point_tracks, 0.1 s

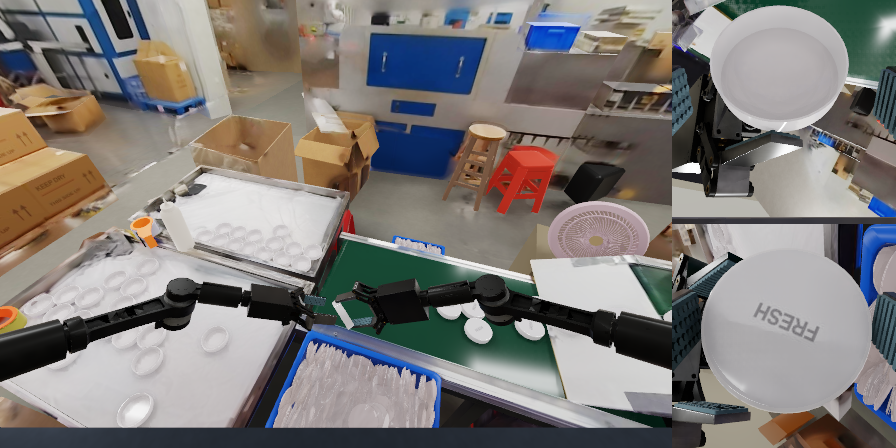R 23 230 713, -85 29 45, 45 83 32, 80. L -14 222 698, 91 24 34, -30 -20 93, 84. Base. Camera 838, -1 -76 -65
0: (387.6, 304.7, 0.659)
1: (336.4, 297.6, 0.697)
2: (353.2, 325.4, 0.729)
10: (284.9, 304.2, 0.657)
11: (325.0, 301.2, 0.747)
12: (336.5, 321.5, 0.649)
base: (0.000, 0.000, 0.000)

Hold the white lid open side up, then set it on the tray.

0: (387.6, 304.7, 0.659)
1: (337.3, 299.1, 0.698)
2: (352.3, 324.0, 0.727)
10: (289.5, 304.5, 0.660)
11: (328.9, 301.6, 0.749)
12: (340.9, 321.7, 0.652)
